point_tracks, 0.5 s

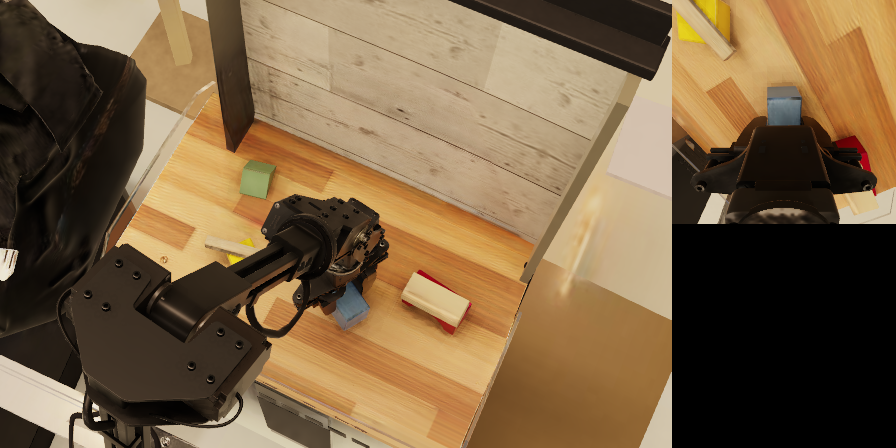R 6 63 892, 0 38 92, 83 -51 21, 27. Camera 886, 0 -38 -92
0: (342.2, 244.6, 0.782)
1: (320.9, 303.9, 0.888)
2: (362.5, 277.7, 0.897)

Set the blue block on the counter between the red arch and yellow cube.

0: (346.0, 248.4, 0.789)
1: (318.4, 309.8, 0.894)
2: (372.5, 276.1, 0.906)
